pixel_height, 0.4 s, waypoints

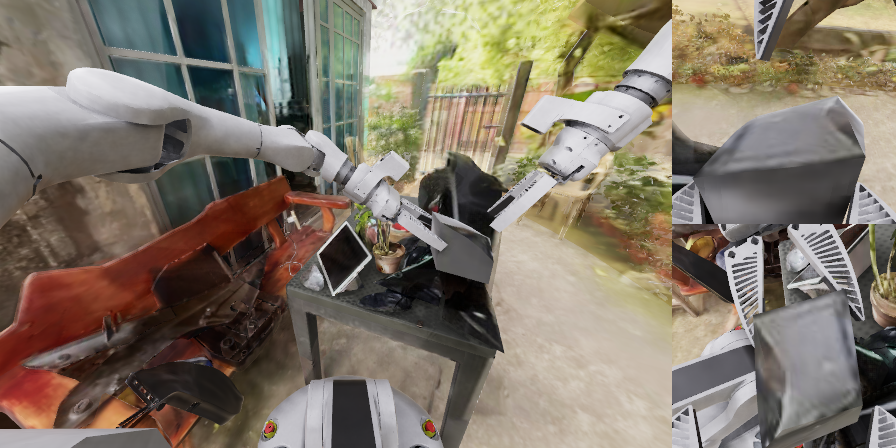R 315 215 442, -52 85 12, 48 18 86, 113. L 229 283 506, 83 53 -17, -21 0 -98, 99. Base. Camera 548, -1 45 89, 100 2 0

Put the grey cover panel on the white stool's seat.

R495218331501500499501 L411229266500488500489 B500500500
